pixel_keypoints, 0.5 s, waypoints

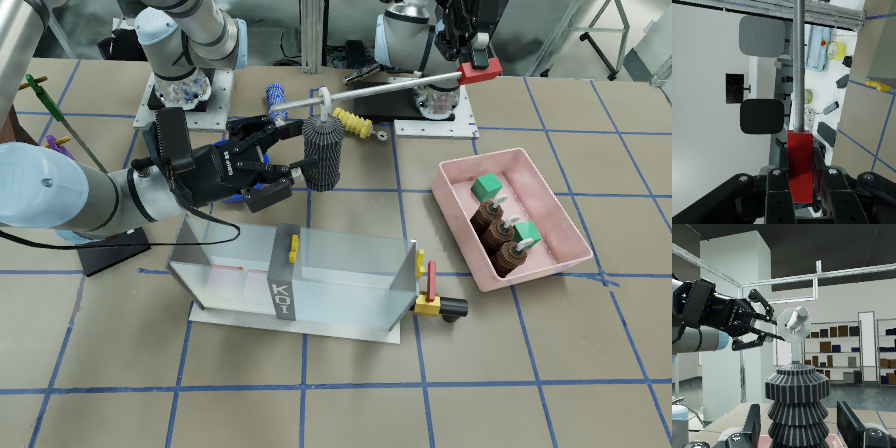R -40 -106 493, 95 -31 7, 31 83 -46, 62. L 180 -207 481, 10 98 -17, -18 18 97, 20. Camera 796, 7 -50 -87

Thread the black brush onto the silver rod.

R352415447436336460453418439 L623147502633270481641257522
